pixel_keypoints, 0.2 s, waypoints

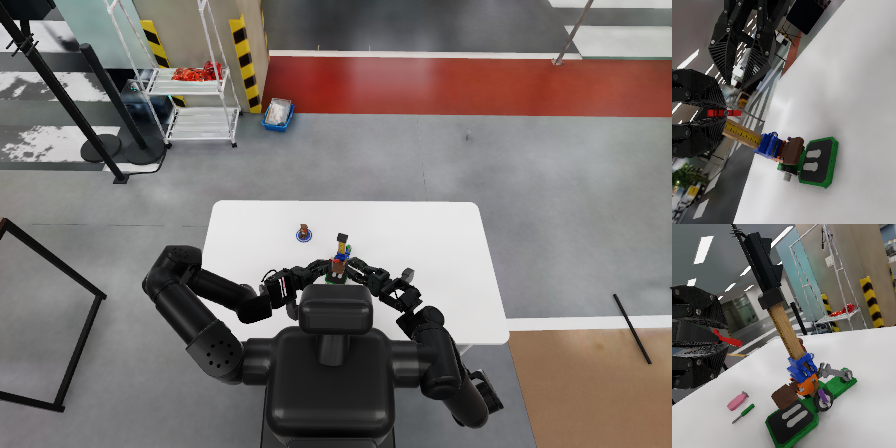R 37 143 1326, -75 -37 55, -7 87 49, 20. L -21 136 1331, 68 -31 66, -72 -17 67, 8. Camera 1384, 1 -54 -84

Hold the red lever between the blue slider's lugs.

R540580504511553493512567504 L470573493492557495496556500
